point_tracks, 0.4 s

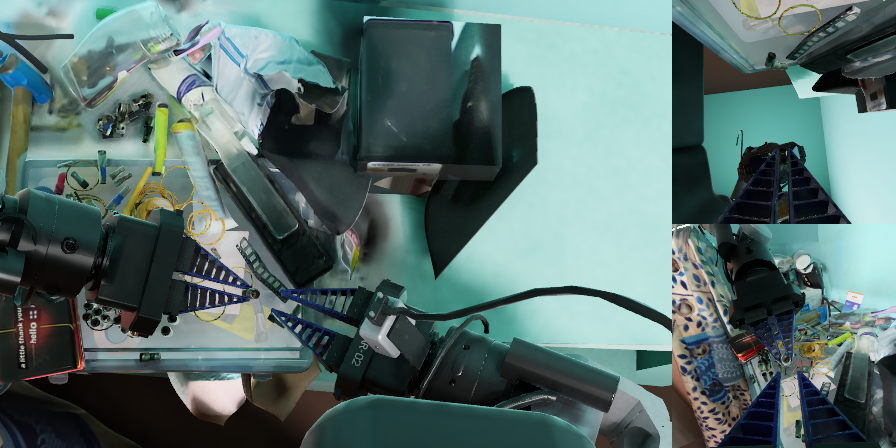R -51 79 904, -91 -35 21, 41 -85 33, 19. L -96 68 919, 83 26 49, 21 -96 16, 10. Camera 1090, 0 -22 -98
0: (397.1, 351.0, 0.879)
1: (276.0, 322.0, 0.898)
2: (293.0, 286.9, 0.911)
10: (126.9, 263.2, 0.861)
11: (243.2, 277.6, 0.922)
12: (236.5, 306.7, 0.917)

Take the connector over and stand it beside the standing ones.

0: (392.1, 350.2, 0.880)
1: (270.8, 321.2, 0.896)
2: (287.8, 286.0, 0.910)
10: (127.9, 261.3, 0.861)
11: (242.8, 280.5, 0.922)
12: (238.9, 300.0, 0.917)
